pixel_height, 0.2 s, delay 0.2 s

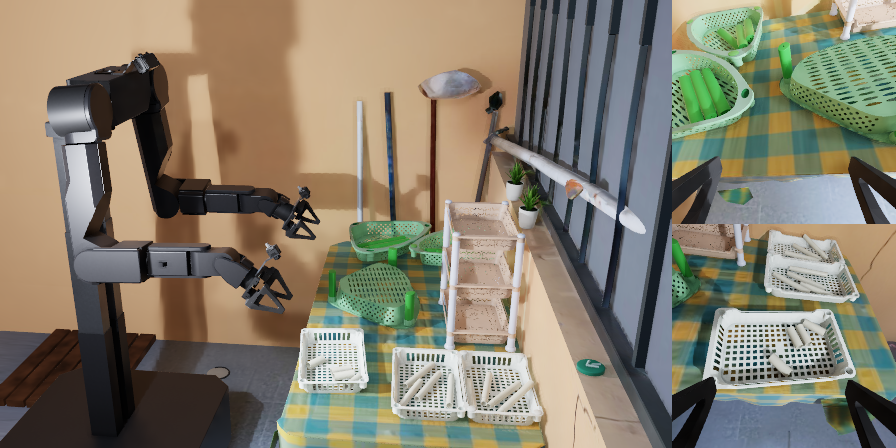R -126 758 1532, 82 55 -18, -12 -14 -98, 99. L -68 766 2058, 84 54 -2, -11 14 -98, 99. Base. Camera 921, 0 34 94, 100 0 0

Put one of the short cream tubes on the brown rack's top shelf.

R284302163 L314229155 B520498500
